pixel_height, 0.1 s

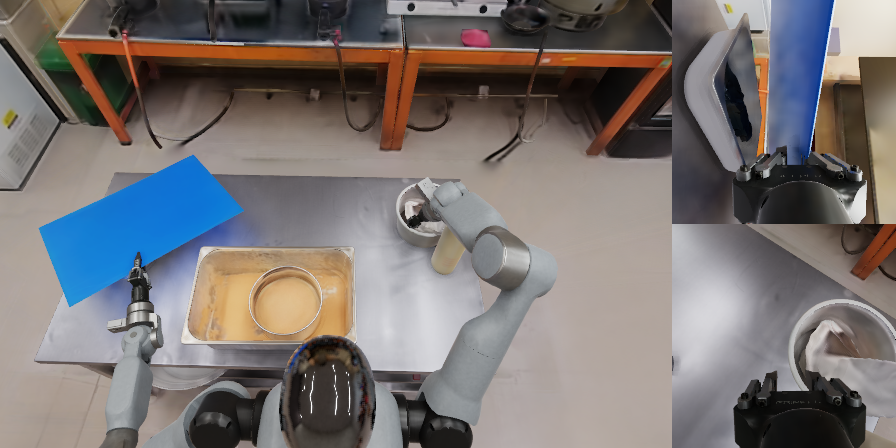R 254 1098 713, -14 92 38, 83 -10 55, 38. L -647 1133 604, -28 -1 96, -1 -100 -1, 16. Camera 1304, 0 84 54, 100 0 0

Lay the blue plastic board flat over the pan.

R413222205500500500499 L142261127499497502484
